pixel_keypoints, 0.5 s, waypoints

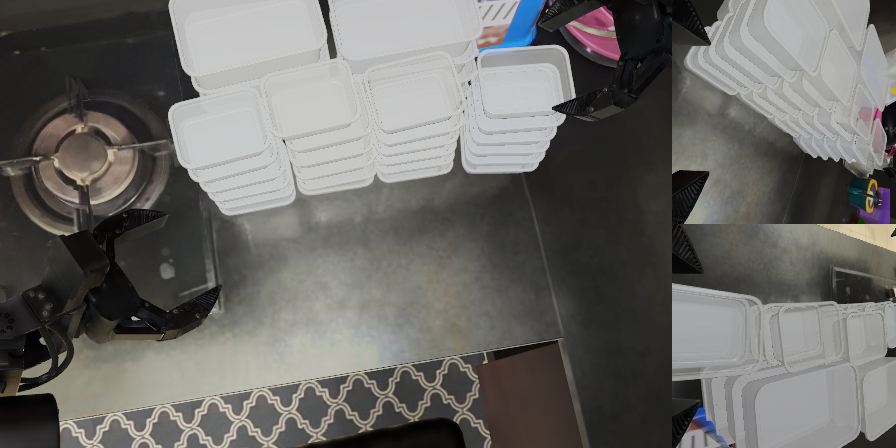R 246 -181 862, -64 23 73, -7 -97 24, 103. L -160 31 847, 65 -34 68, 61 76 -21, 103. Camera 1023, 0 -25 -97

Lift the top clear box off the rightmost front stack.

R788232530705362527692226527 L279600500396600500337480500
